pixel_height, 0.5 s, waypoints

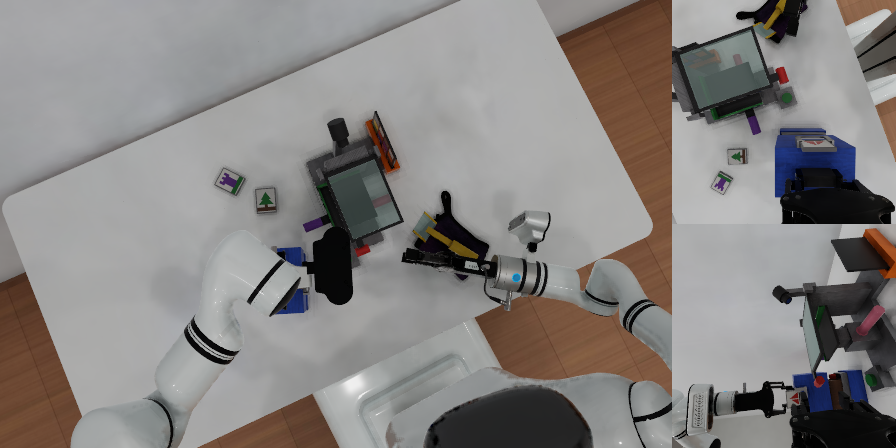R 136 934 54, -98 2 17, 1 100 -3, 45. L -84 891 12, -4 100 0, 6 1 -100, 40. Camera 1087, 1 99 12, 100 -1 0

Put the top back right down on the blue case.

R413257153500500500501 L281281182500500500488
